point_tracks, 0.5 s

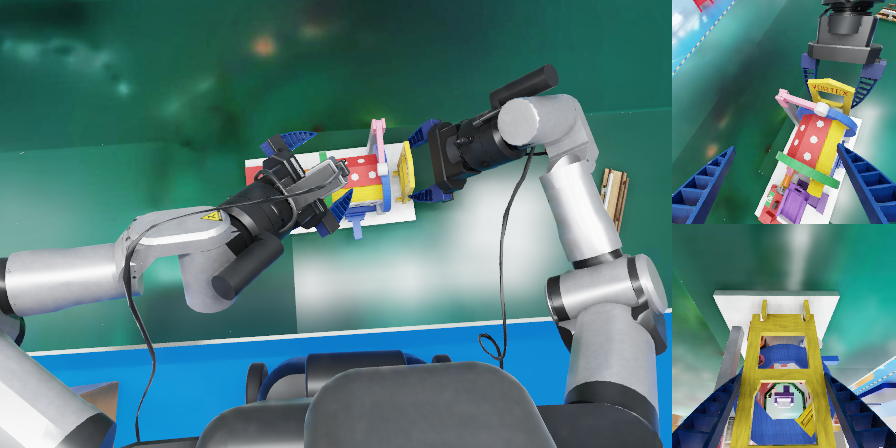R 138 -97 972, -53 19 83, 12 98 -15, 84. L -14 -91 817, 52 -47 71, 55 82 15, 102. Camera 1071, 0 -15 -99
0: (455.0, 153.2, 0.873)
1: (405.4, 146.0, 0.980)
2: (413.2, 199.2, 0.964)
10: (281.9, 200.3, 0.732)
11: (348.2, 198.7, 0.825)
12: (305.8, 134.2, 0.808)

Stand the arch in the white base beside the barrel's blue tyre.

0: (459.6, 155.6, 0.874)
1: (409.5, 158.0, 0.975)
2: (414.0, 190.1, 0.966)
10: (281.9, 200.3, 0.732)
11: (348.3, 198.8, 0.825)
12: (305.7, 134.0, 0.808)
